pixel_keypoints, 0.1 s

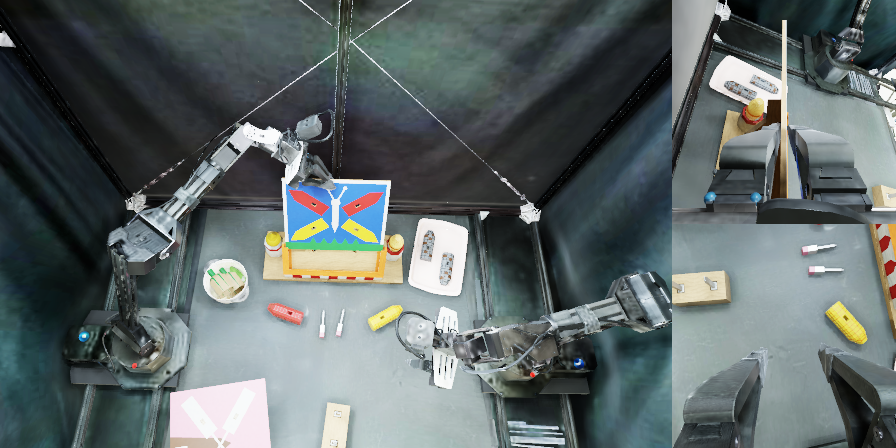R 159 268 974, -57 26 78, 19 -88 43, 39. L -10 -92 1062, 83 44 35, -1 63 -78, 4. Camera 1244, 3 -43 -90

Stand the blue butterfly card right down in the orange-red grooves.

R616684503571711503575666505 L450406497496446499496439494
